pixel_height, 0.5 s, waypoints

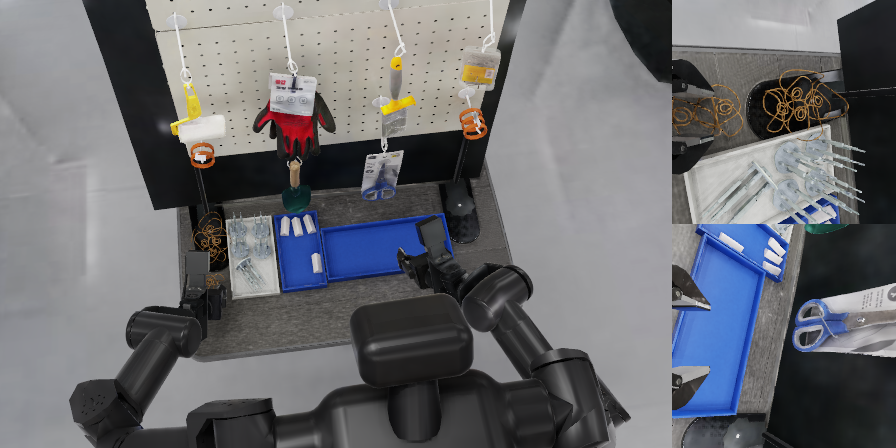R 165 1608 764, -29 66 70, 92 0 38, 51. L -276 1722 720, 2 78 62, 100 0 -4, 33. Camera 1761, 0 89 46, 100 0 0

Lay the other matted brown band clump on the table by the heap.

R407251152502480504499 L210294022500500500512
